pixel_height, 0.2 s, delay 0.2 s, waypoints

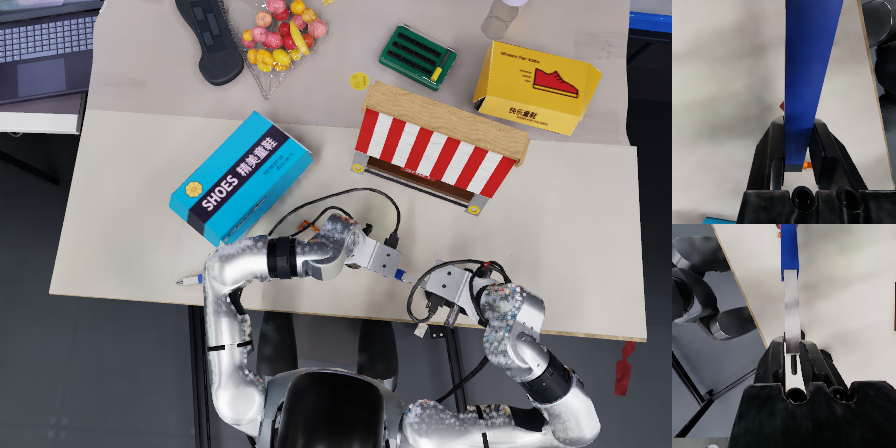R 188 768 33, -35 92 17, 43 0 90, 13. L 50 855 99, 23 96 -13, -44 -1 -90, 18. Camera 919, 1 98 19, 100 -1 0

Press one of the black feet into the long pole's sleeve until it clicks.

R443291151500500500522 L359259063500500500487
